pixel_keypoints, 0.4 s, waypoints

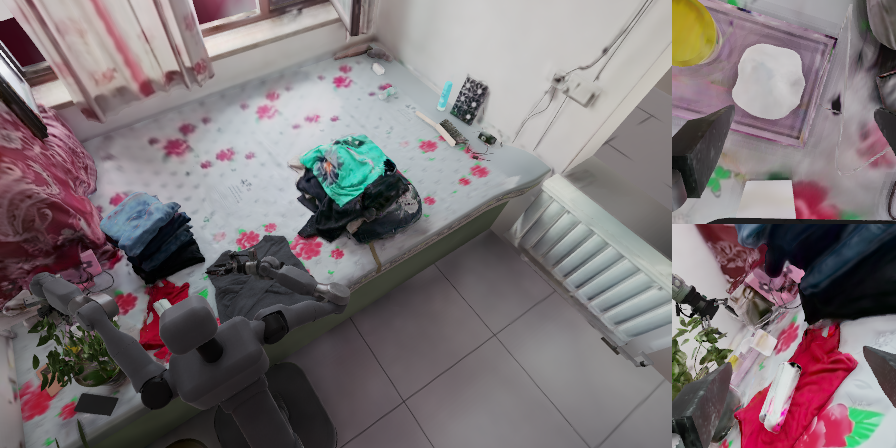R -605 219 1702, -99 6 15, 14 -23 96, 88. L -1224 428 1617, -25 63 73, -59 -70 41, 88. Camera 1701, 0 -58 -82

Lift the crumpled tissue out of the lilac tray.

R396568501367576490376568492 L237627518241633515244662509
